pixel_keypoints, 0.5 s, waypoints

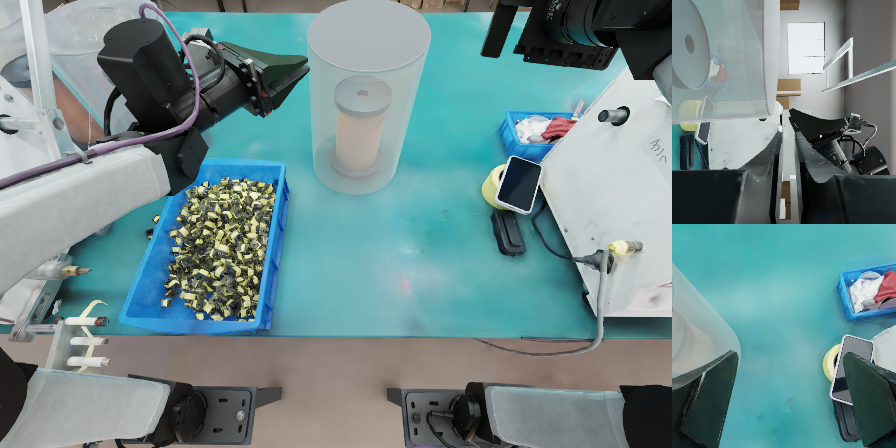R 264 -245 377, 22 -57 79, 97 20 -12, 87. L -57 -233 402, 67 -66 34, -2 -47 -88, 9. Camera 558, -1 -49 -87

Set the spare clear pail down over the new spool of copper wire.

R729244500648228500733242499 L380329452446227411454300504
